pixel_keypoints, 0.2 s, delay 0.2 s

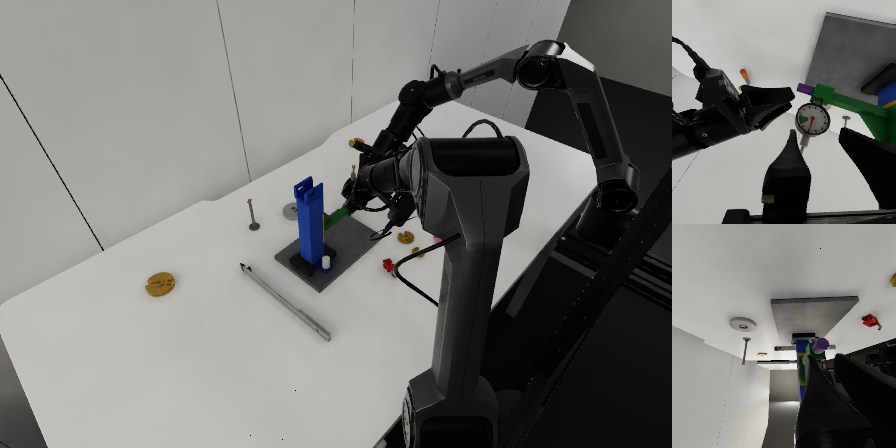R 66 -90 925, -50 86 10, 73 48 -49, 24. L 44 -81 842, -34 0 94, -62 75 -22, 57. Camera 686, 0 -72 -69

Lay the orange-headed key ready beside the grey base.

R558371498523436500540449496 L548433500510465499534421501
